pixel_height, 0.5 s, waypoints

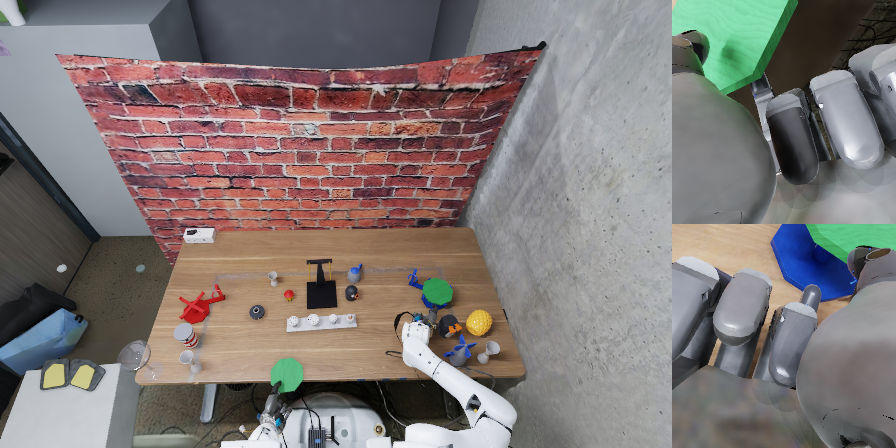R 379 1271 637, 27 7 96, 16 -99 3, 30, tips -65 -144 229, -62 -182 229, -30 -139 134, -6 -137 139, 10 -146 127. L -212 1332 364, 38 10 92, 3 99 -13, 34, tips -59 149 218, -60 194 219, -28 153 120, -7 157 116, 12 162 110. Camera 1339, -1 76 65, 100 1 0

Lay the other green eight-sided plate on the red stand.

R432309068500500500502t500500500i500501500 L281386009500499501466t508513495i507483495
